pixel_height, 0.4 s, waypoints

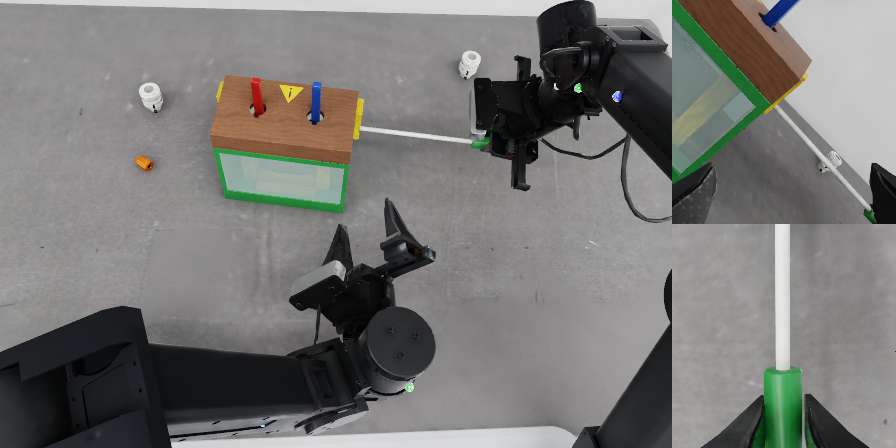R 239 602 444, -23 93 28, 11 -26 96, 16. L 65 565 298, -2 7 100, 68 -73 7, 70. Camera 704, 5 89 46, 100 -5 0

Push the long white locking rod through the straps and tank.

R414132102500501500484 L366223138500500500501
